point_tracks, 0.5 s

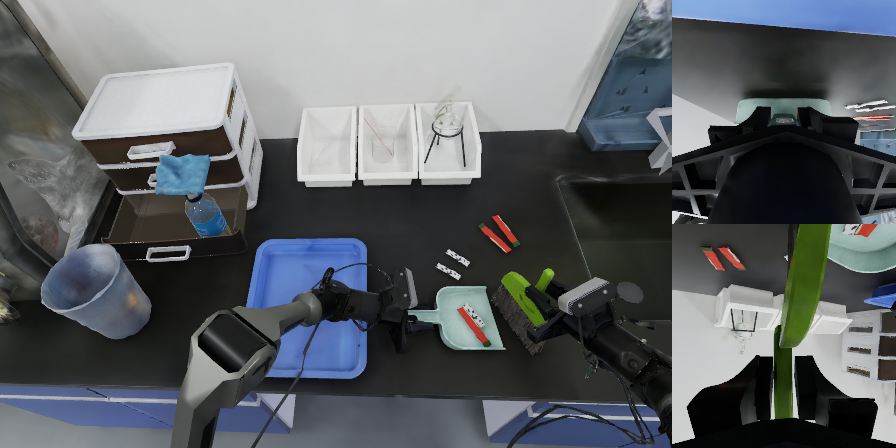R 365 118 727, -35 -44 83, -89 43 -15, 16. L 183 195 847, 88 25 41, -6 -80 60, 26. Camera 852, -9 -58 -81
0: (599.5, 334.6, 0.628)
1: (548.4, 285.3, 0.730)
2: (531.9, 294.4, 0.725)
10: (375.5, 308.6, 0.797)
11: (421.9, 307.6, 0.860)
12: (426.0, 328.3, 0.833)

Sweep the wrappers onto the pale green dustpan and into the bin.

0: (603.0, 330.5, 0.619)
1: (550.0, 278.5, 0.716)
2: (535.9, 286.2, 0.712)
10: (375.5, 308.6, 0.797)
11: (423.0, 313.3, 0.853)
12: (424.8, 322.3, 0.841)
